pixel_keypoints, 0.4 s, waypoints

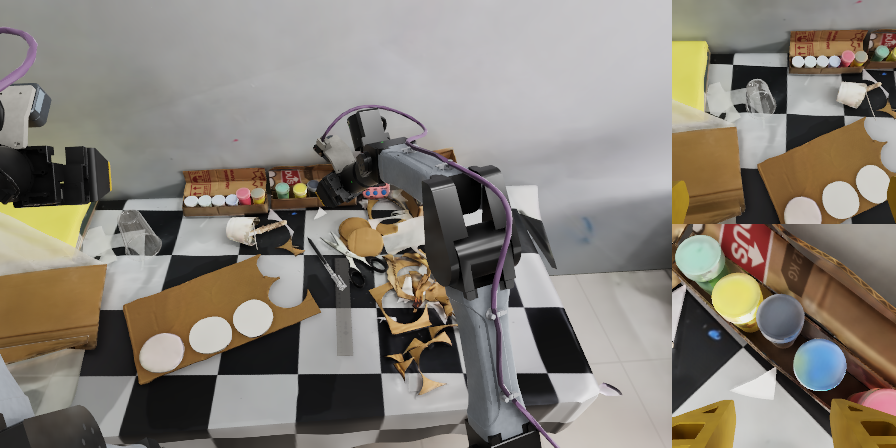R -9 -74 923, -49 17 86, 70 -51 50, 40. L -343 -55 526, -3 -5 100, 100 -5 3, 93. Camera 723, 0 -66 -75

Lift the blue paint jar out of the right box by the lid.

R527414502485439502503421497 L146420501270430501174435501
